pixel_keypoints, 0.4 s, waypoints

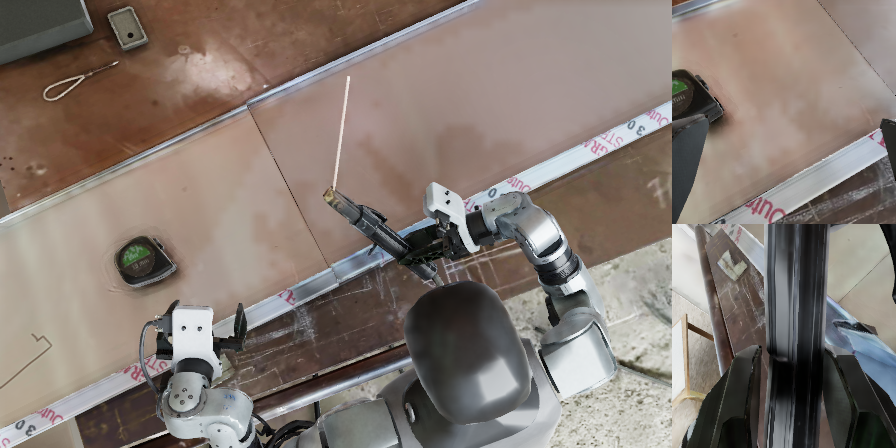R 101 43 1277, -89 32 32, 5 -64 77, 26. L -176 117 1191, 6 -67 74, 100 6 -2, 82. Camera 1367, 0 -22 -98

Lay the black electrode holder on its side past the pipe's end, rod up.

R695506471627561508626544488
